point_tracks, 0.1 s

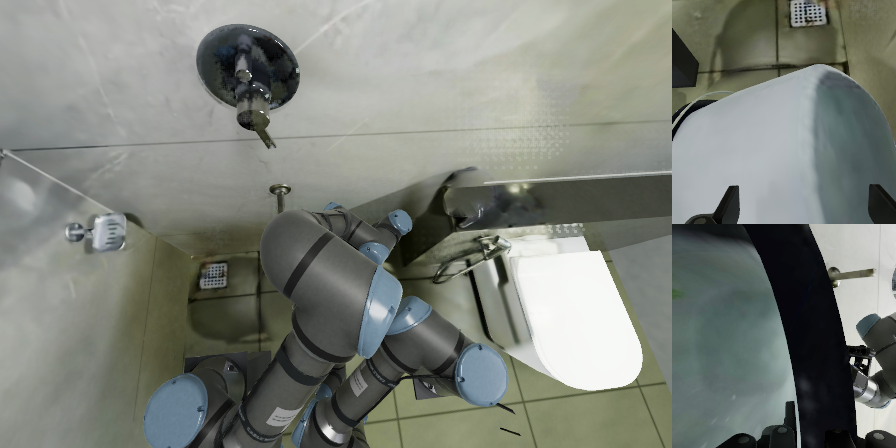R -4 392 1161, -4 -96 -26, 11 26 -96, 15. L 24 112 1051, -54 39 75, -8 -91 41, 87. Camera 1457, 6 -35 -94
0: (336.2, 343.3, 1.192)
1: (334.6, 316.2, 1.177)
2: (335.5, 321.0, 1.144)
10: (361.9, 243.2, 0.961)
11: (341.2, 240.6, 1.073)
12: (343.9, 267.7, 1.029)

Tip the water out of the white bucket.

0: (336.2, 343.2, 1.192)
1: (334.8, 317.2, 1.170)
2: (335.3, 320.0, 1.151)
10: (357.9, 245.1, 0.977)
11: (337.9, 242.4, 1.089)
12: (340.4, 269.3, 1.045)
